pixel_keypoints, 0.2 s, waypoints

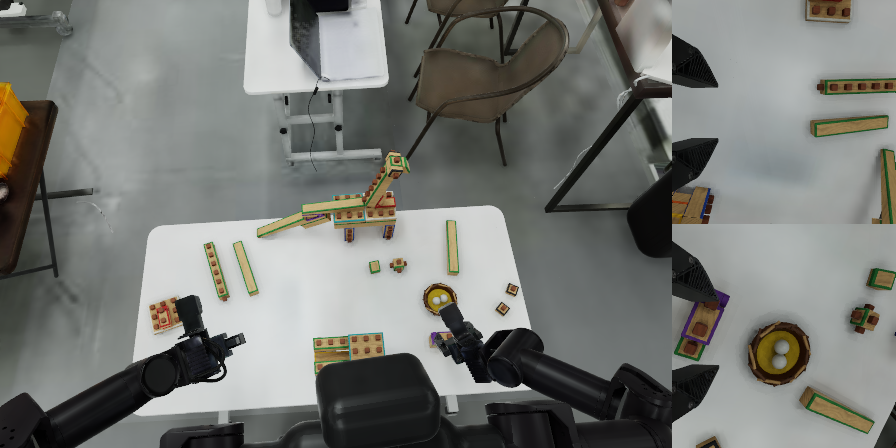R 318 300 1355, -1 -3 100, 89 -46 0, 59. L -269 300 1230, 8 13 99, 93 -36 -3, 47. Camera 1464, -1 -45 -89

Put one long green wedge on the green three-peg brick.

R626668500604662500624639500 L378686500407669500381685500
